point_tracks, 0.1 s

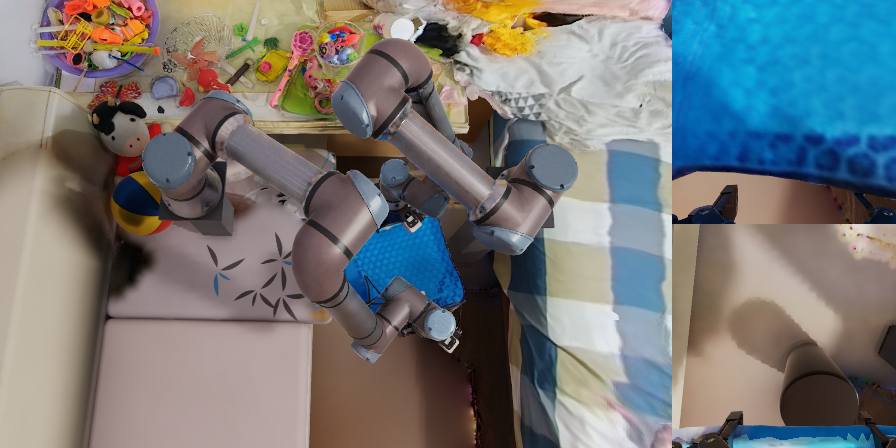R 175 22 1693, 6 53 84, 98 -20 5, 88. L 248 300 1612, -2 19 98, 94 -33 8, 87. Camera 2004, 0 -26 -97
0: (392.8, 210.0, 1.591)
1: (375.2, 234.6, 1.690)
2: (408.5, 227.7, 1.696)
10: (426.2, 324.1, 1.494)
11: (435.5, 318.1, 1.616)
12: (402.1, 330.4, 1.608)

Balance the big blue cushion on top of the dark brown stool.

0: (394.5, 210.2, 1.609)
1: (377.4, 235.1, 1.707)
2: (410.1, 227.5, 1.713)
10: (429.9, 318.7, 1.520)
11: (438.0, 312.4, 1.643)
12: (405.7, 325.5, 1.633)
